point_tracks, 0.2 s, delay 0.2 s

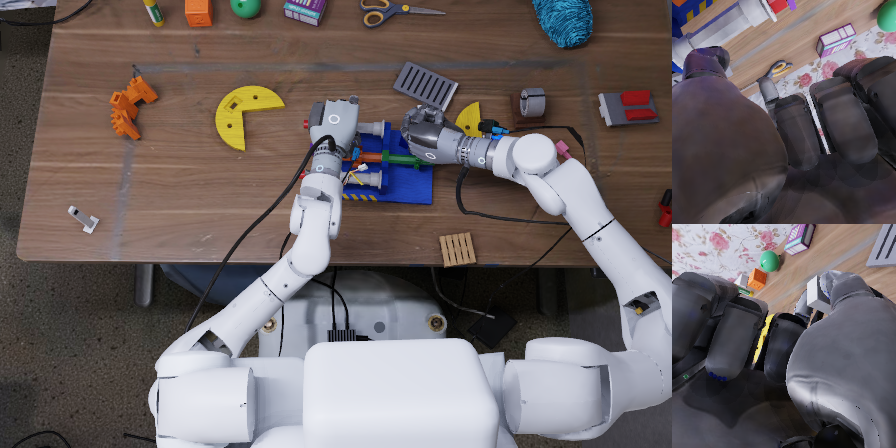R 170 -227 1251, -12 -84 53, 99 -11 4, 10, tips -52 -159 226, -51 -175 225, -25 -142 130, -7 -151 124, 12 -154 121. L 34 -206 1267, 6 -14 99, -19 -97 -13, 35, tips -55 143 227, -55 187 228, -20 146 129, -1 148 123, 18 153 118. Camera 1279, 0 -29 -96
0: (432.4, 157.4, 1.187)
1: (413.2, 111.3, 1.250)
2: (428.0, 109.8, 1.252)
3: (-0.052, -0.159, 0.226)
4: (-0.051, -0.175, 0.225)
5: (-0.025, -0.142, 0.130)
6: (-0.007, -0.151, 0.124)
7: (0.012, -0.154, 0.121)
10: (350.4, 121.4, 1.149)
11: (350.2, 109.2, 1.264)
12: (355.2, 136.1, 1.271)
13: (-0.055, 0.143, 0.227)
14: (-0.055, 0.187, 0.228)
15: (-0.020, 0.146, 0.129)
16: (-0.001, 0.148, 0.123)
17: (0.018, 0.153, 0.118)

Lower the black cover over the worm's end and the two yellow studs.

0: (432.4, 160.0, 1.197)
1: (415.7, 113.8, 1.261)
2: (425.5, 112.9, 1.262)
3: (-0.052, -0.158, 0.226)
10: (350.3, 121.4, 1.149)
11: (350.1, 108.7, 1.264)
12: (355.3, 136.7, 1.271)
13: (-0.054, 0.144, 0.227)
14: (-0.055, 0.187, 0.227)
